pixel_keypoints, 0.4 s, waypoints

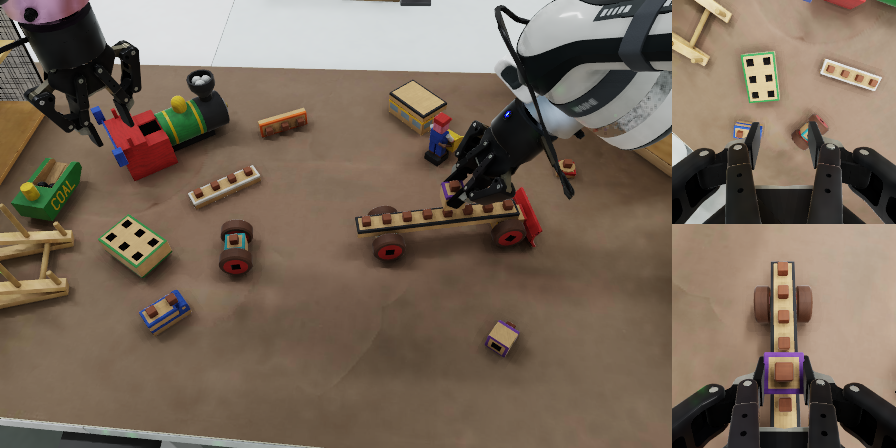R 175 -47 778, -52 56 65, -10 -79 60, 32. L -294 -125 683, 3 62 79, 67 -60 44, 45. Camera 703, -4 -61 -79

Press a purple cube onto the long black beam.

R674382516616468524613453500 L236236499296339498256375501
